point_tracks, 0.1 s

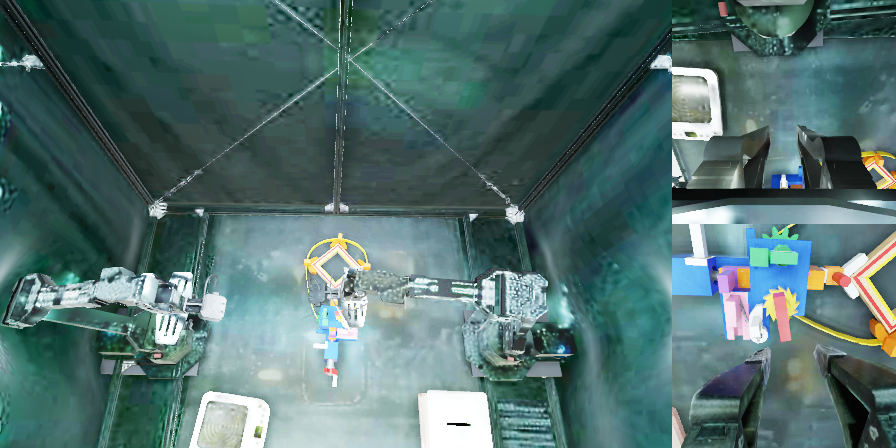R 40 219 1103, -10 42 90, -2 -91 42, 30. L -332 212 946, 10 44 89, 8 -90 44, 21. Camera 1231, 2 -44 -90
0: (357.7, 294.1, 0.995)
1: (351.3, 315.7, 1.093)
2: (350.6, 297.0, 1.114)
10: (166.0, 302.7, 0.839)
11: (192.5, 308.2, 0.955)
12: (188.4, 326.0, 0.937)

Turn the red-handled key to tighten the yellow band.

0: (351.6, 296.3, 0.998)
1: (347.5, 318.0, 1.095)
2: (346.3, 299.5, 1.116)
10: (168.1, 303.9, 0.843)
11: (192.7, 308.8, 0.960)
12: (188.4, 326.8, 0.942)
